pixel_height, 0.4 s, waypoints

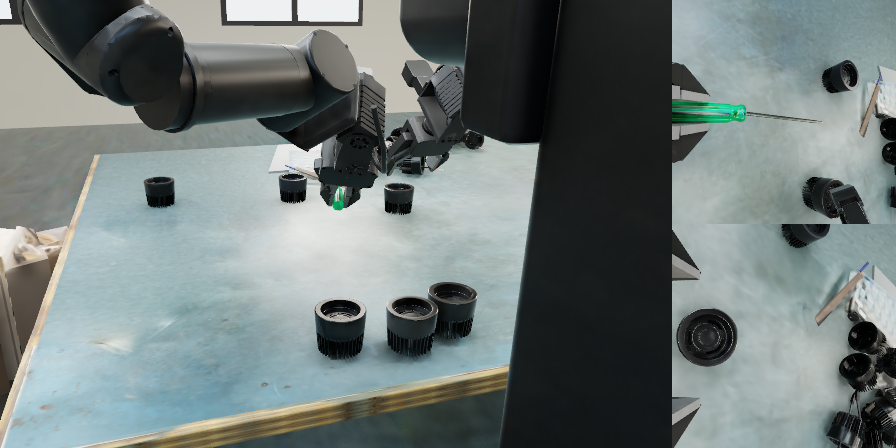R 141 276 1065, -25 77 59, 92 0 39, 86. L 7 268 860, -12 73 67, 99 12 4, 17. Camera 371, 0 34 94, 100 -1 0

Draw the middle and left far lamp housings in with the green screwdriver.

R408169095500500500501 L313142172510524515483
